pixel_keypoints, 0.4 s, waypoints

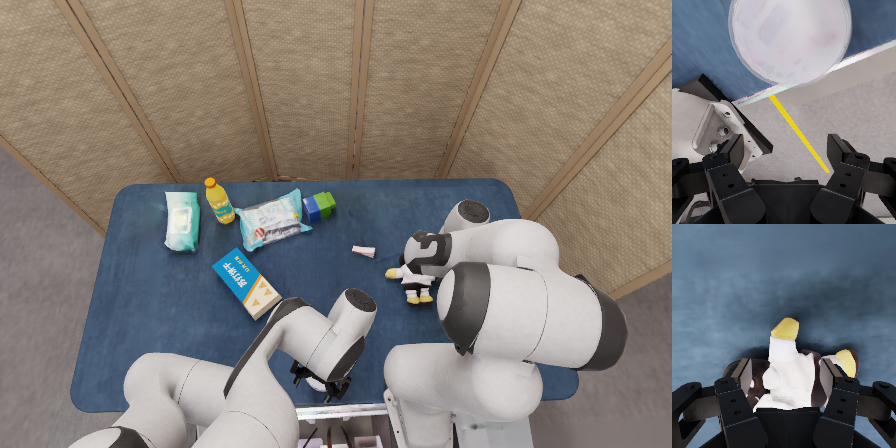R 302 128 1146, -1 48 88, -7 88 -48, 58. L -58 402 943, -33 77 54, 89 45 -11, 70. Camera 1158, 1 -49 -87

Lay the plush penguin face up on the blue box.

R610551549600560542601590547 L492703499492759499462734499
